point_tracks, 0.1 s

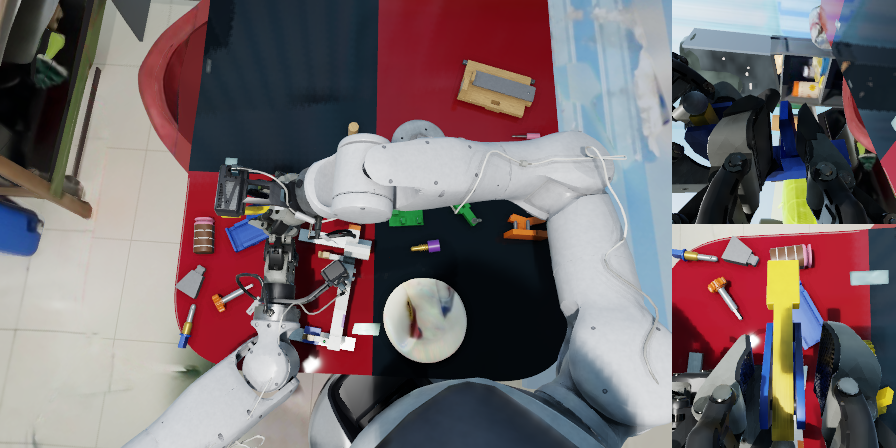R -134 -24 719, -70 14 70, 6 -97 25, 41. L -90 -6 760, 6 -97 24, 12 24 96, 10. Camera 994, 0 -22 -97
0: (302.4, 196.6, 0.635)
1: (254.4, 227.1, 0.711)
2: (258.2, 192.2, 0.727)
10: (278.9, 288.7, 0.731)
11: (287.3, 222.9, 0.775)
12: (283.2, 218.5, 0.745)

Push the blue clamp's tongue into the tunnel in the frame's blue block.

0: (302.2, 197.3, 0.636)
1: (254.5, 226.2, 0.713)
2: (257.9, 194.6, 0.727)
10: (278.8, 288.7, 0.731)
11: (286.6, 222.1, 0.770)
12: (283.9, 219.3, 0.750)
